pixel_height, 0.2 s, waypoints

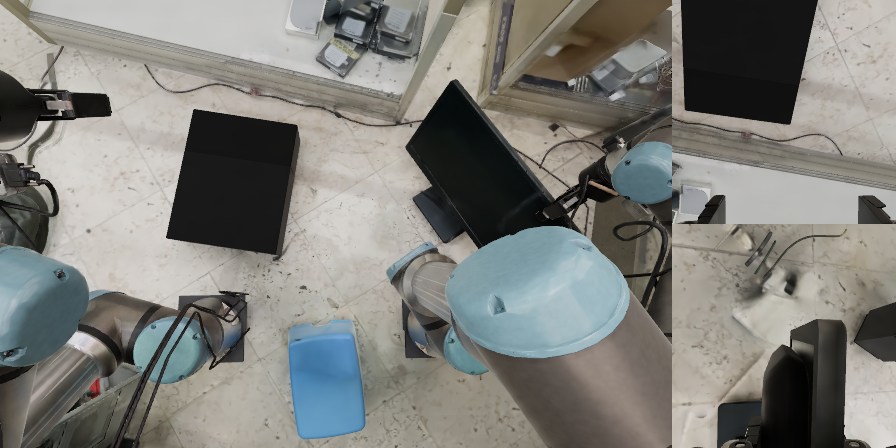R 505 729 123, -18 94 -28, -81 -30 -50, 44. L -348 452 222, -2 89 45, -100 -1 -2, 88. Camera 1056, 3 99 13, 100 -3 0

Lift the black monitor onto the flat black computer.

R557207331500488499461
